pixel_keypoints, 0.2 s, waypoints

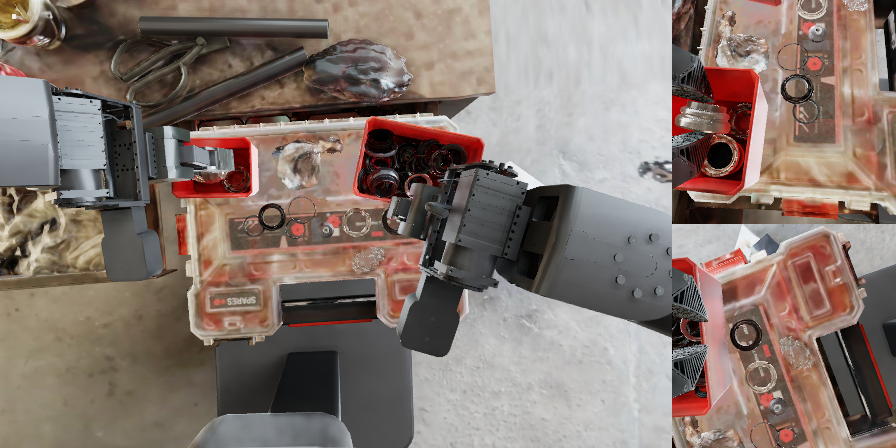R 105 -11 636, -4 -4 100, -96 -28 -5, 22. L -167 -81 663, 25 -6 97, -97 7 25, 24. Camera 769, 0 3 -100

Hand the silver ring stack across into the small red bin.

R598513587592509570566499572 L341408558380418543393415553
